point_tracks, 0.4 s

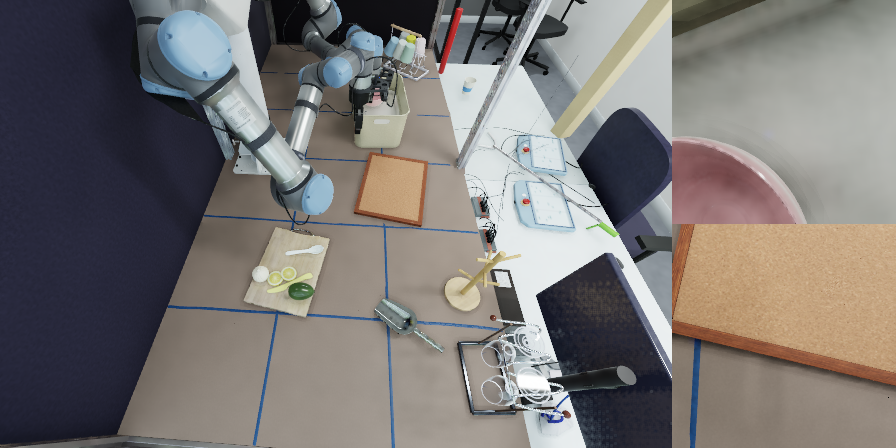R 83 -382 1124, 0 56 83, -1 83 -56, 74. L 176 -633 1462, 7 33 94, -26 92 -30, 5. Camera 1037, 0 -56 -83
0: (359.2, 98.5, 1.025)
1: (356.8, 119.3, 1.151)
2: (357.6, 134.5, 1.098)
10: (371.6, 81.4, 1.349)
11: (369.9, 102.2, 1.458)
12: (371.0, 98.3, 1.466)

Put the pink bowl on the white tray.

0: (359.2, 98.5, 1.025)
1: (356.8, 119.3, 1.151)
2: (357.6, 134.6, 1.098)
10: (371.4, 82.7, 1.354)
11: (369.9, 102.9, 1.464)
12: (370.8, 99.8, 1.470)
